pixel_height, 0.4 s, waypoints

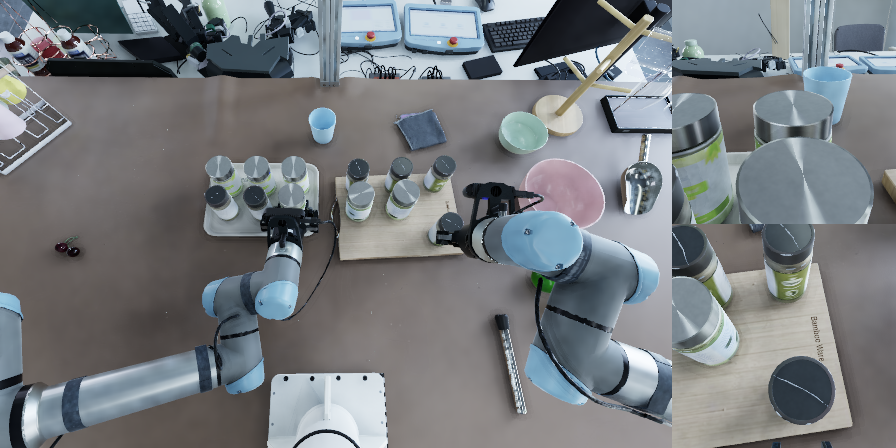R 276 665 206, 3 95 30, 100 -1 -9, 30. L -100 759 333, 2 47 88, 100 1 -3, 66. Camera 814, 1 94 34, 100 -1 0

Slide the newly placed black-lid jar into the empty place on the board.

R443249059500500500499 L293204071500500500515
